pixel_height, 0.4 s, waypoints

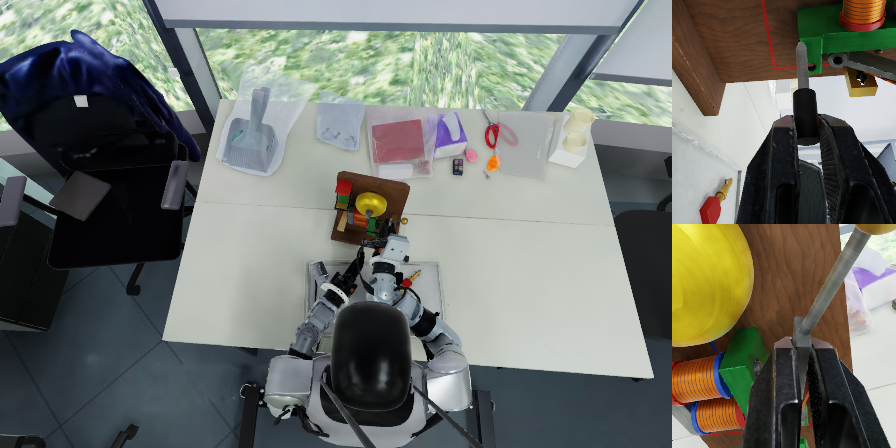R 118 839 382, 15 5 99, 96 25 -16, 6. L 57 935 323, 57 3 82, 10 -99 -3, 12. Camera 1038, -1 91 41, 100 1 0

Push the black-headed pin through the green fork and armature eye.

R388224195500499501494 L361261104499500500488
